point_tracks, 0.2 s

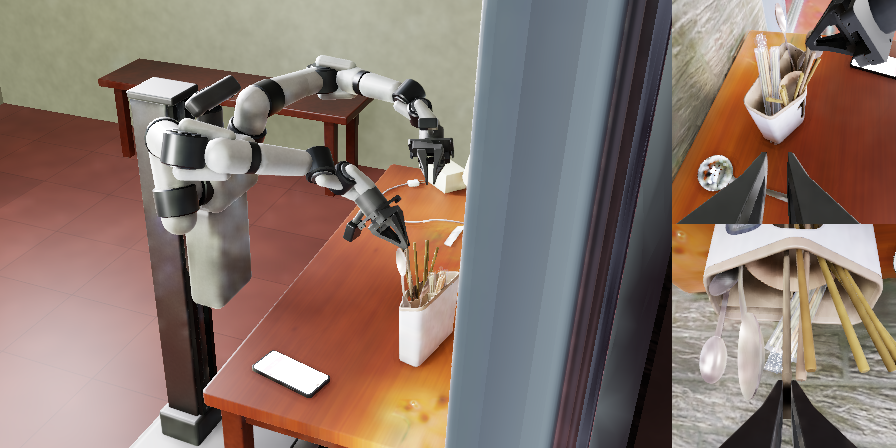R 143 41 1764, 61 79 -5, 55 -37 75, 5. L 213 -101 1892, -8 87 -48, -98 1 20, 13. Base. Camera 1133, 0 -87 -49
0: (368.9, 198.5, 1.770)
1: (400.9, 245.7, 1.754)
2: (406.6, 241.0, 1.773)
10: (431.9, 135.6, 1.950)
11: (423.1, 179.4, 1.895)
12: (437.6, 179.1, 1.889)
base: (0.000, 0.000, 0.000)

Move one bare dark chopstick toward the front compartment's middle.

0: (368.6, 197.4, 1.770)
1: (401.4, 243.9, 1.756)
2: (405.9, 240.2, 1.771)
10: (431.9, 135.6, 1.949)
11: (423.2, 179.4, 1.895)
12: (437.7, 179.0, 1.888)
